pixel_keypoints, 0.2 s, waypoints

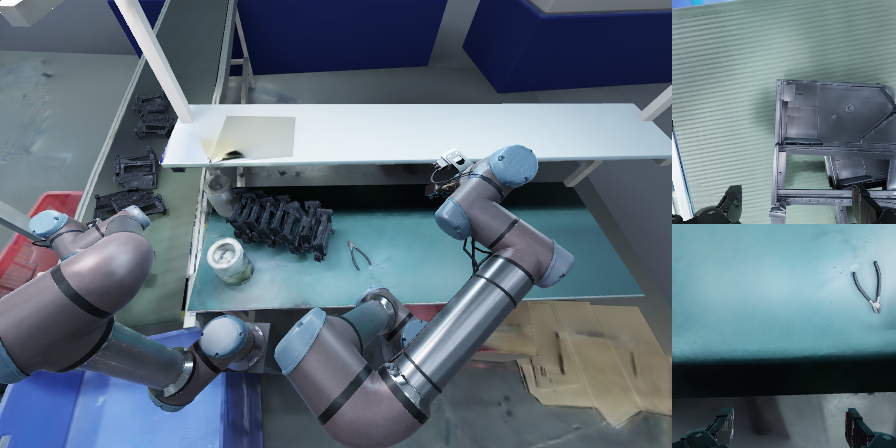R 323 -85 786, 1 6 100, -100 -4 1, 88. L -781 117 995, -4 38 92, -100 -3 -3, 87. Camera 1032, 2 -53 -85

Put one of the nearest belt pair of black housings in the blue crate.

L268531503283547502301547501
